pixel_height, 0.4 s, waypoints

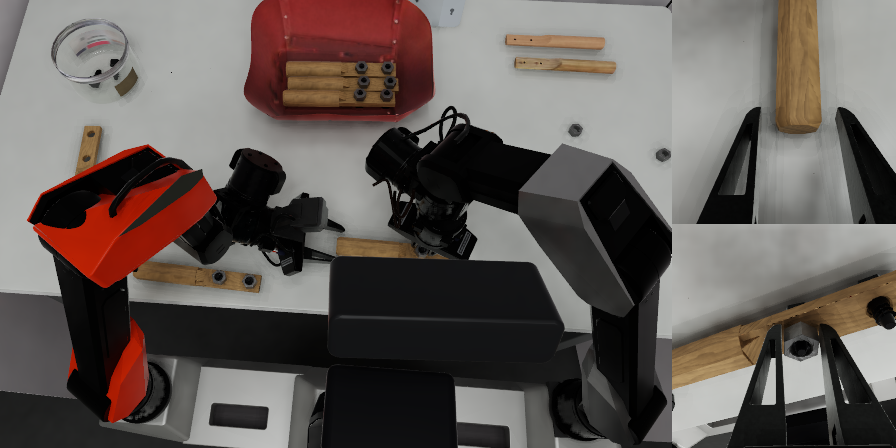R 142 766 249, -1 100 0, 88 1 -47, 19. L 9 779 259, 87 50 -6, -7 1 -100, 42. Camera 800, 1 94 35, 100 -1 0

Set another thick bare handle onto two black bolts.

R424249032501596500497 L349249014498501501490
